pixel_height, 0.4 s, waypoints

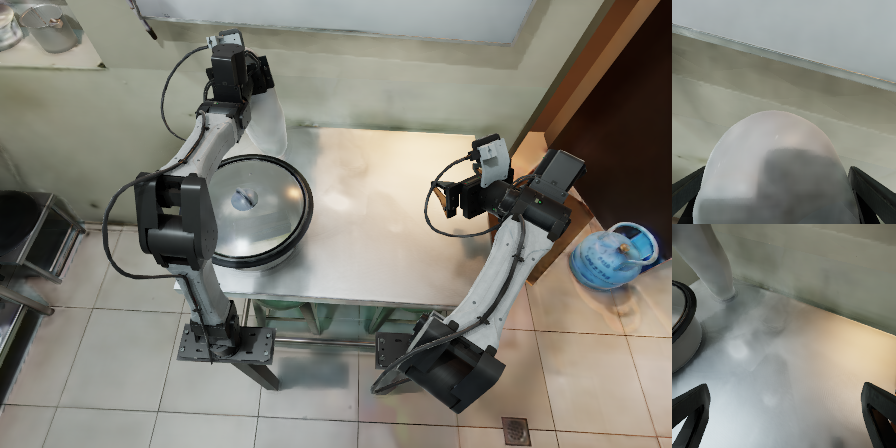R 244 581 434, -41 48 77, 89 1 46, 98. L -204 575 739, -8 28 96, 98 -17 13, 86. Camera 877, 1 87 49, 100 -2 0

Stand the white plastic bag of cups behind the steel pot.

R457177296500500500501 L244068298500500500512
